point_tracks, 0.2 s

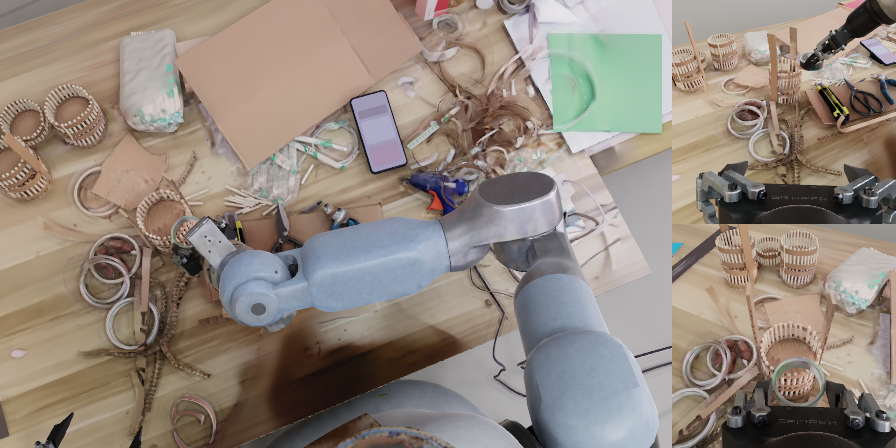R -239 15 1226, -46 -23 86, 71 -68 20, 55. L -334 285 1101, 14 -55 83, 98 17 -6, 103. Camera 1322, 0 -28 -96
0: (212.6, 252.4, 1.123)
1: (172.0, 249.2, 1.219)
2: (206.5, 217.7, 1.234)
10: (72.5, 487.8, 1.001)
11: (148.6, 427.0, 1.097)
12: (67.2, 411.6, 1.104)

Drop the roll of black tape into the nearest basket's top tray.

0: (209.0, 254.2, 1.123)
1: (172.1, 247.7, 1.220)
2: (199.8, 222.5, 1.232)
10: (72.5, 487.8, 1.001)
11: (148.6, 426.9, 1.097)
12: (66.9, 411.6, 1.104)
